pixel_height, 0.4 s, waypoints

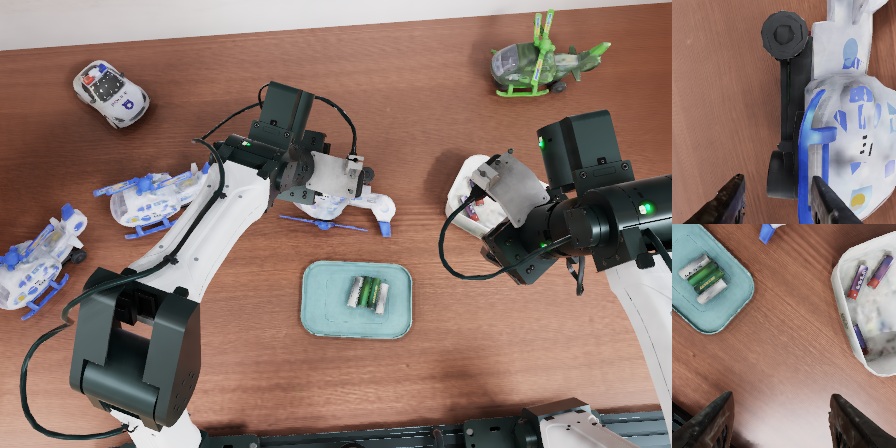R 204 655 202, -21 96 20, 76 3 65, 45. L -28 782 361, 32 87 38, -17 45 -88, 29. Camera 900, 0 95 32, 100 0 0

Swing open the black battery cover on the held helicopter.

R502241245500500500501 L322172095498498500499
